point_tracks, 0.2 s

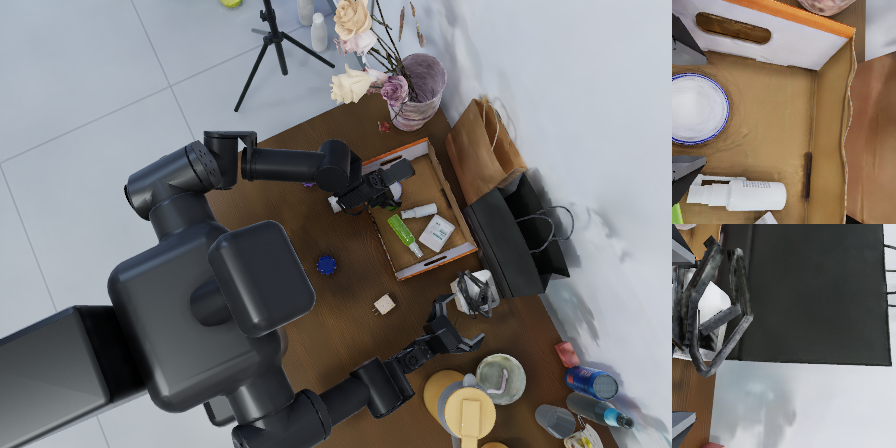R 329 212 1302, 81 -49 33, 56 82 -14, 107. L 151 -95 1481, 46 -8 88, 43 89 -15, 77. Camera 1488, -2 -16 -99
0: (435.1, 339.3, 1.262)
1: (456.7, 289.6, 1.311)
2: (487.7, 333.6, 1.293)
10: (373.1, 190.5, 1.376)
11: (398.6, 205.0, 1.474)
12: (383.0, 173.9, 1.489)

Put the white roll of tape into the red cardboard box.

0: (435.1, 339.3, 1.262)
1: (456.7, 289.7, 1.311)
2: (487.6, 333.5, 1.293)
10: (365.6, 188.5, 1.339)
11: (392.4, 203.6, 1.438)
12: (376.2, 171.5, 1.452)
